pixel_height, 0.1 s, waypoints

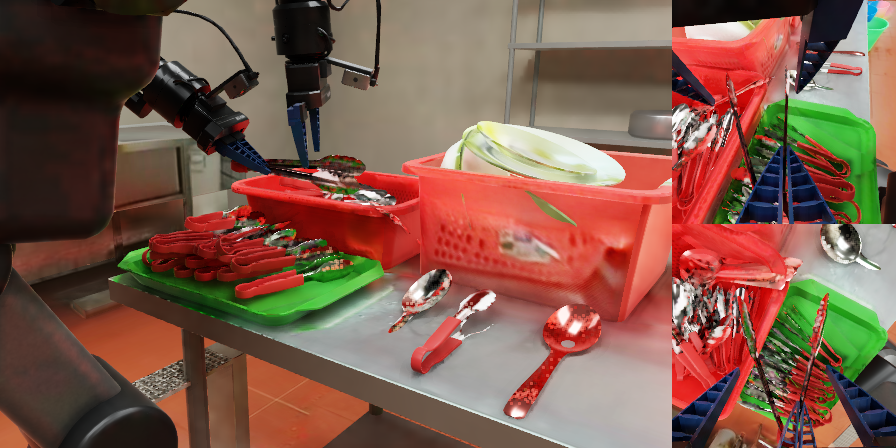R -42 136 973, 8 99 9, -14 10 -99, 100. L -118 163 964, 79 58 -20, -30 9 -95, 4. Camera 352, 0 26 97, 100 0 0

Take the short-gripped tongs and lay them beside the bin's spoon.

R308157207500498499501 L264168189500500500496
